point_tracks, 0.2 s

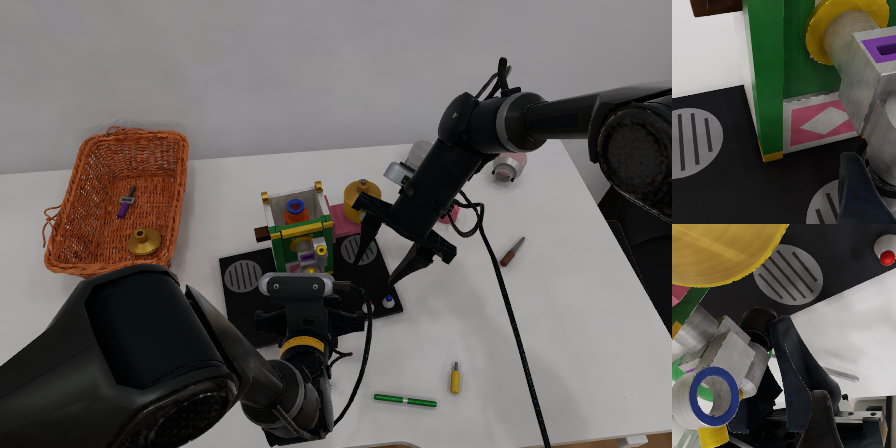R 57 56 651, -46 74 49, 86 51 3, 47. L -35 97 699, -1 -43 90, 100 1 2, 27. Camera 695, 0 -60 -80
0: (425.9, 197.3, 0.593)
1: (356.3, 252.9, 0.650)
2: (398.9, 278.0, 0.652)
10: (308.4, 344.9, 0.591)
11: (327.9, 290.8, 0.699)
12: (295.4, 290.6, 0.699)

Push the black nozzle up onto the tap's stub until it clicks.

0: (425.9, 197.3, 0.593)
1: (356.6, 253.1, 0.650)
2: (398.5, 277.8, 0.652)
10: (308.4, 344.5, 0.590)
11: (319.1, 290.7, 0.699)
12: (305.4, 290.6, 0.699)
